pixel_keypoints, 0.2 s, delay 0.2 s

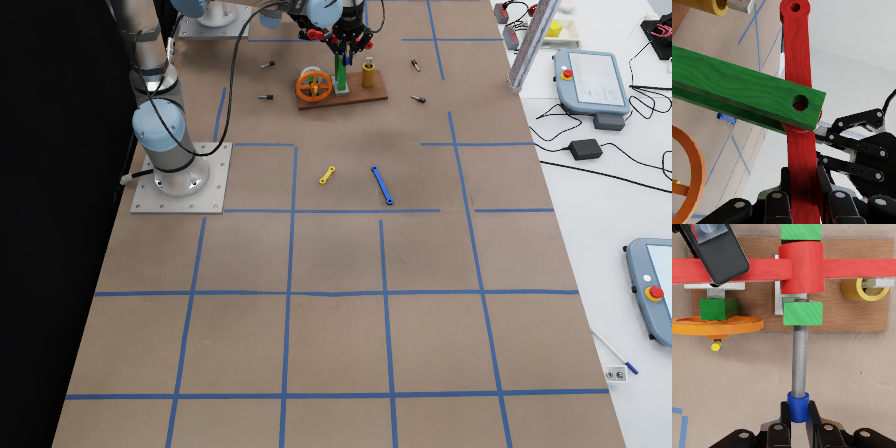R 31 -454 1225, 0 55 84, 99 -14 9, 15. L -34 -541 1267, 58 76 -29, 33 -55 -77, 20. Camera 1018, 0 -51 -86

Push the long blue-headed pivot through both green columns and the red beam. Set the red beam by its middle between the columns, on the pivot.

R512196500508257500514256499 L466184508489215509487224496
